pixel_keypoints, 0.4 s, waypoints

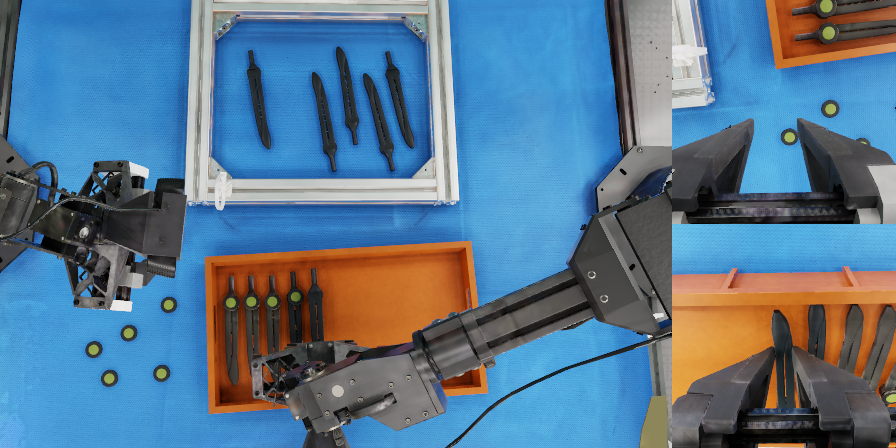R -20 168 732, -4 8 100, -100 5 -4, 12. L -206 27 682, 31 20 93, -6 98 -19, 31. Camera 787, 4 -19 -98

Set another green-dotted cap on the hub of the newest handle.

R485730500492703500476704500 L236516601296585580312528579
